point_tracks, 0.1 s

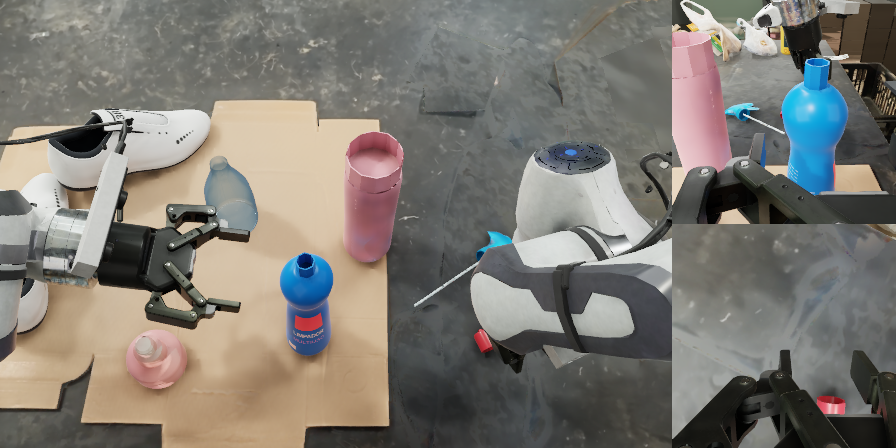R 266 179 788, 13 71 69, -91 36 -20, 48. L -109 56 699, 98 14 17, -4 87 -49, 88. Camera 855, 0 -49 -87
0: (541.8, 300.8, 0.706)
1: (552.6, 345.8, 0.795)
2: (510.5, 366.1, 0.781)
10: (143.0, 258.1, 0.678)
11: (240.6, 313.5, 0.673)
12: (250.7, 231.3, 0.725)

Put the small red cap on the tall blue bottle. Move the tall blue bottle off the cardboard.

0: (529.6, 282.3, 0.703)
1: (540.2, 327.5, 0.795)
2: (497.0, 346.9, 0.782)
10: (181.3, 263.4, 0.686)
11: (278.1, 318.3, 0.681)
12: (285.3, 236.7, 0.734)
